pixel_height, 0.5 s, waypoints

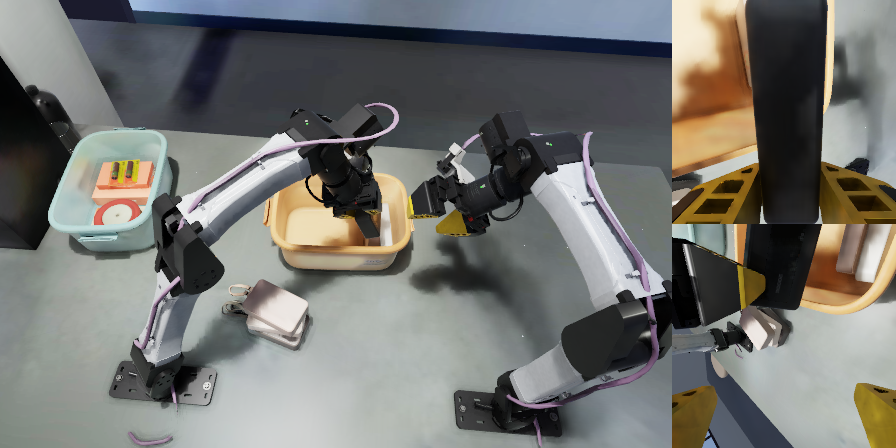R 180 589 420, -68 73 4, 73 67 14, 89. L 72 640 477, 42 90 8, 91 -41 -7, 32. Camera 863, 2 82 57, 100 -3 0

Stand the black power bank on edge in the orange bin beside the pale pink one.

R441239257512476479499 L352206184509488521468
